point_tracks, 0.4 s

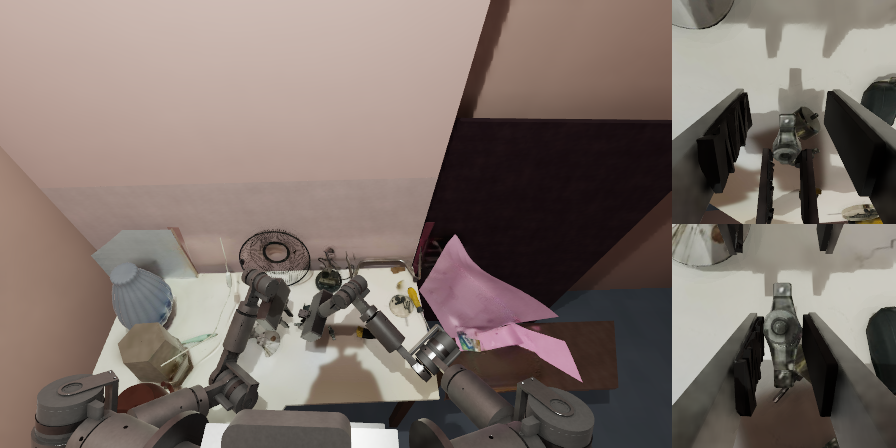R -126 381 1279, -48 47 74, 24 -74 63, 21. L -183 366 1283, 31 67 68, 23 -74 63, 40. Camera 1299, -1 -65 -76
0: (316.7, 315.6, 1.191)
1: (301.2, 329.3, 1.266)
2: (304.4, 319.3, 1.292)
10: (274.3, 304.2, 1.201)
11: (290.4, 313.0, 1.301)
12: (285.3, 327.6, 1.264)

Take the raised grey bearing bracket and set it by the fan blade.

0: (309.6, 312.2, 1.185)
1: (295.3, 323.6, 1.267)
2: (296.9, 318.8, 1.279)
10: (274.3, 304.2, 1.201)
11: (290.4, 313.0, 1.302)
12: (285.3, 327.6, 1.264)
